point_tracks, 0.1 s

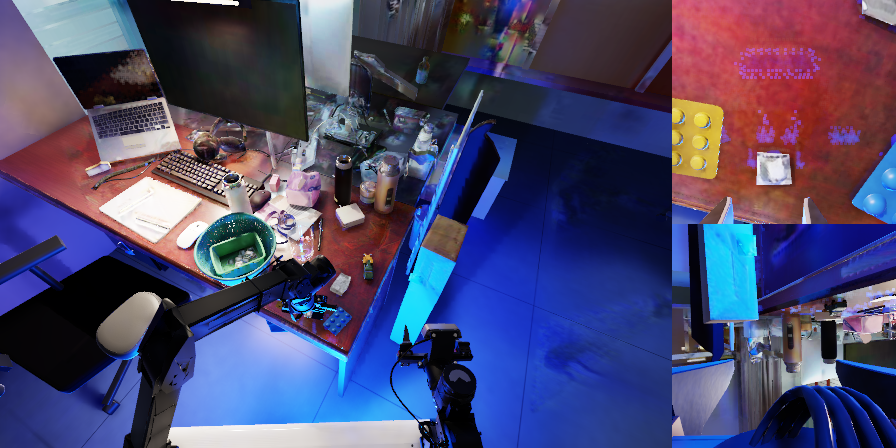R 217 257 769, -4 -56 83, -100 -1 -5, 88. L -79 233 851, 1 49 87, 98 16 -11, 32. Camera 839, 1 -65 -76
0: (440.8, 377.2, 0.670)
1: (447.0, 329.5, 0.772)
2: (403.4, 330.0, 0.766)
10: (301.6, 297.7, 0.746)
11: (315.9, 312.4, 0.848)
12: (297.1, 308.8, 0.854)

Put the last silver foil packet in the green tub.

0: (440.8, 377.2, 0.670)
1: (447.0, 329.5, 0.772)
2: (403.3, 330.0, 0.766)
10: (302.1, 298.8, 0.752)
11: (316.2, 313.3, 0.854)
12: (297.7, 309.8, 0.860)
